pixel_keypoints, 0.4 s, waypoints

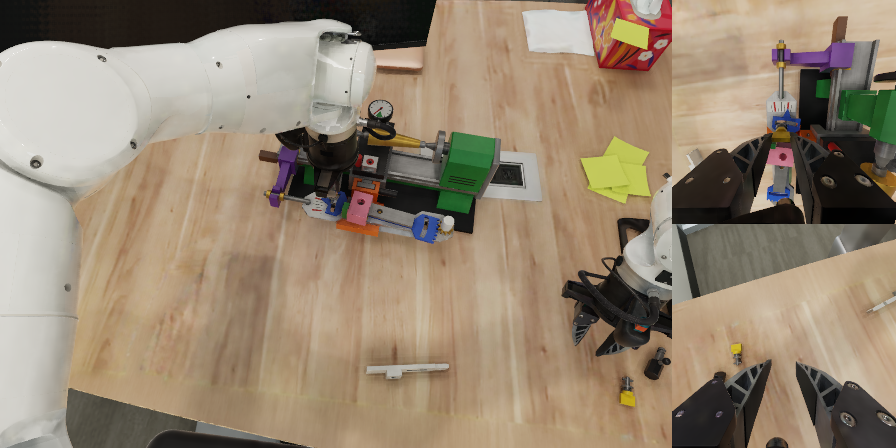R 386 177 704, -8 73 68, -90 -35 26, 30. L -1 -62 775, 2 48 88, 22 -86 46, 22. Camera 802, 0 -47 -88

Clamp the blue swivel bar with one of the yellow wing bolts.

R827663503817726511778714515 L499378501502433499498459503
